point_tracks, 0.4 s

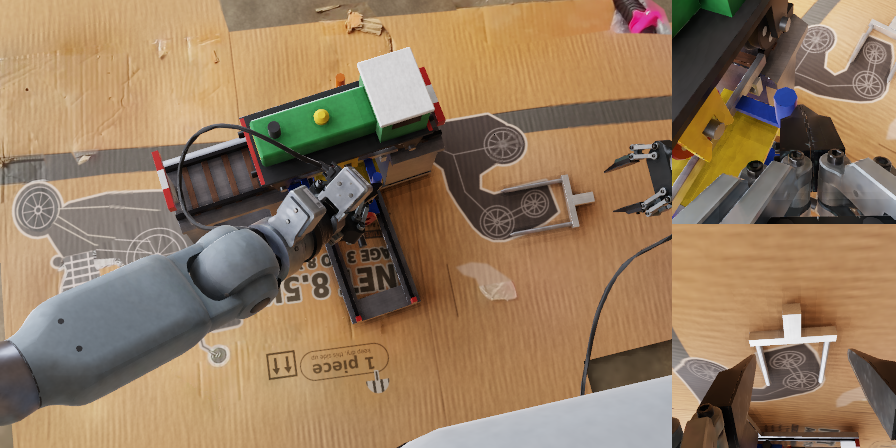R 423 -51 1187, -44 22 87, 17 97 -15, 61. L 58 -52 1081, 57 -36 74, 68 70 -19, 0. Camera 1206, 0 -27 -96
0: (679.7, 168.4, 1.083)
1: (608.5, 164.8, 1.193)
2: (620.6, 216.1, 1.181)
10: (327.4, 217.1, 0.993)
11: (382.9, 191.8, 1.079)
12: (372.9, 181.7, 1.083)

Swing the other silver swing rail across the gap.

0: (679.8, 168.4, 1.083)
1: (608.4, 164.4, 1.194)
2: (620.8, 216.5, 1.181)
10: (327.1, 215.3, 0.993)
11: (382.8, 190.2, 1.080)
12: (372.8, 180.1, 1.084)
